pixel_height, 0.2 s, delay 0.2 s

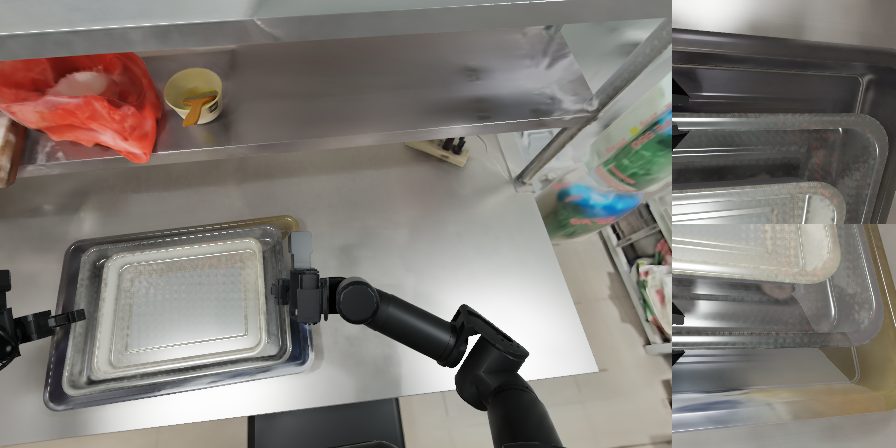R -111 857 205, -37 88 29, 93 35 13, 13. L -589 856 132, 25 89 38, 93 -33 14, 13. Camera 909, 2 92 40, 100 -2 0

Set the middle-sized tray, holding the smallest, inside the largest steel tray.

R283288041500500499488 L079317044500500499487
